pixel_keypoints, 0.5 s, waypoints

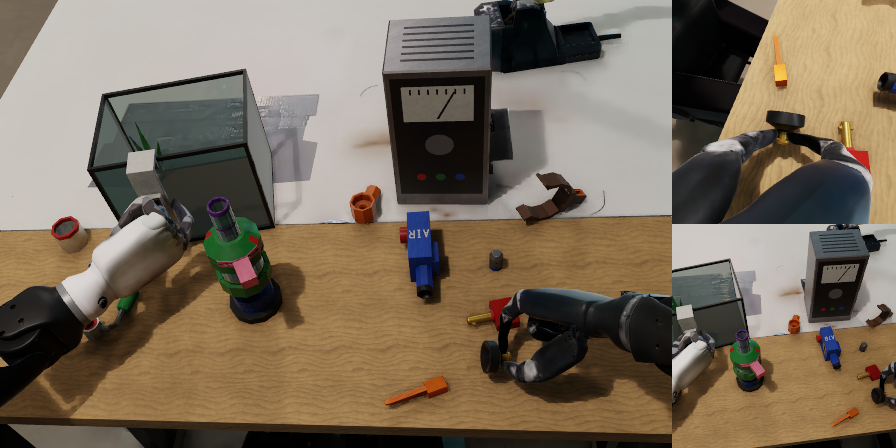R 177 143 744, -58 61 54, -18 -74 65, 8, tips -19 81 179, -21 119 187, -26 87 129, -44 91 126, -64 96 121. L -220 -20 871, -7 -66 75, 98 -16 -5, 30, tips 10 94 158, 9 155 163, 19 114 109, 37 109 105, 54 114 103. Camera 710, -14 -63 -76

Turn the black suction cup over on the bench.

R747620515666725517660701510t500500500i500500500 L311579500332474501317478499t500500500i500500500r500500500
